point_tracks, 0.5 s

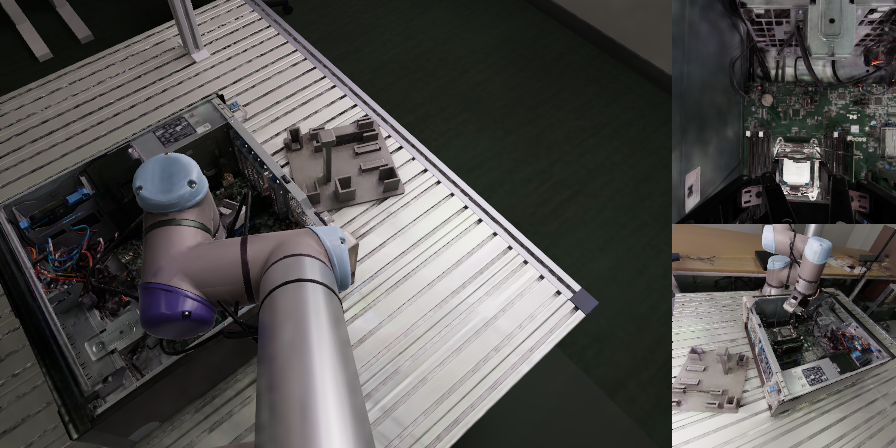R -188 109 782, -1 50 87, -62 -68 38, 46. Camera 824, 1 -49 -87
0: (207.2, 257.7, 0.678)
1: (234.2, 303.9, 0.769)
2: (213.2, 274.7, 0.795)

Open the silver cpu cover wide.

0: (190.1, 272.0, 0.676)
1: (219.2, 316.6, 0.767)
2: (198.6, 286.8, 0.793)
